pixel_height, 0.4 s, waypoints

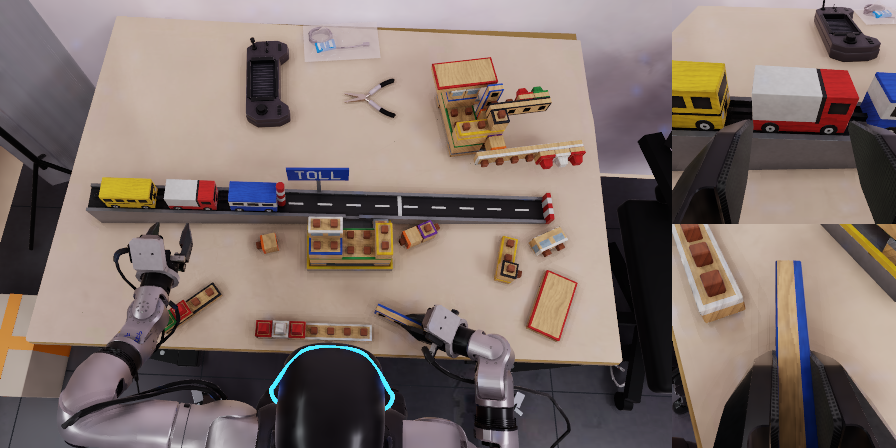R 138 947 146, -78 51 37, 43 1 90, 15. L -298 841 299, 3 26 97, 100 0 -3, 51. Camera 985, 0 94 34, 100 0 0

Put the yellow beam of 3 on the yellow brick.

R406323025501497500485 L172229144500500500501
